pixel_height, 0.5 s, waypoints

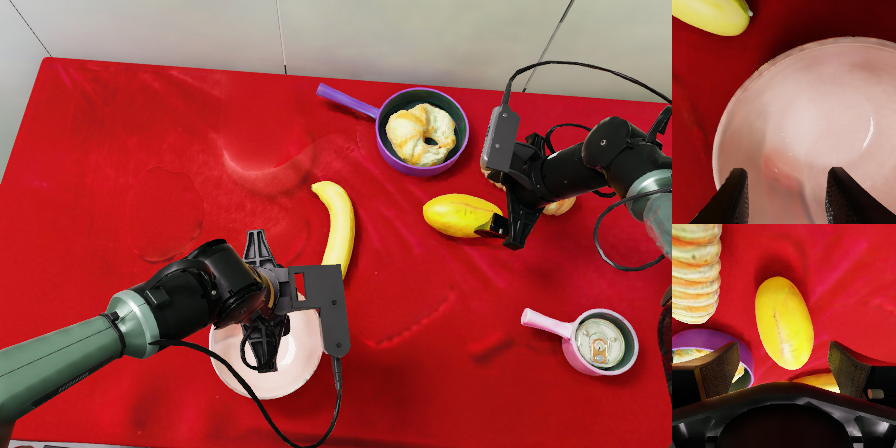R 219 767 323, -38 92 11, -30 -1 -95, 81. L -81 735 166, 4 99 9, 11 9 -99, 33. Camera 863, 0 93 36, 100 0 0

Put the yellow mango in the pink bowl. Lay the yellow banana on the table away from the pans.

R489203098500499500501 L302265120493433496501
